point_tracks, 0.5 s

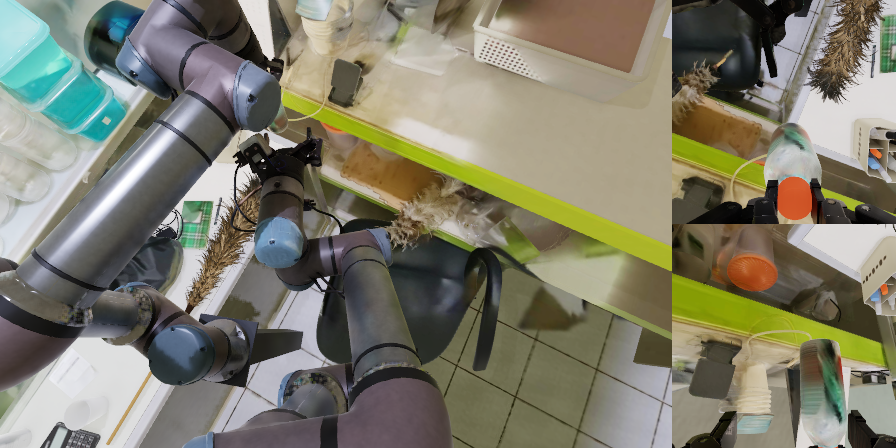R -104 -195 734, -4 -77 64, -99 9 5, 87. L -158 -295 728, 10 10 99, -99 -10 11, 28. Camera 1077, -7 -29 -95
0: (284.9, 170.8, 0.657)
1: (312.5, 131.0, 0.731)
2: (263.6, 136.3, 0.736)
10: (241.1, 53.2, 0.609)
11: (251.5, 85.8, 0.731)
12: (272.9, 87.0, 0.725)

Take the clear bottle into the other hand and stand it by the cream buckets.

0: (266.9, 165.0, 0.687)
1: (293.8, 125.4, 0.758)
2: (246.8, 131.4, 0.763)
10: (241.5, 52.7, 0.609)
11: (257.8, 85.7, 0.729)
12: (267.0, 86.2, 0.727)
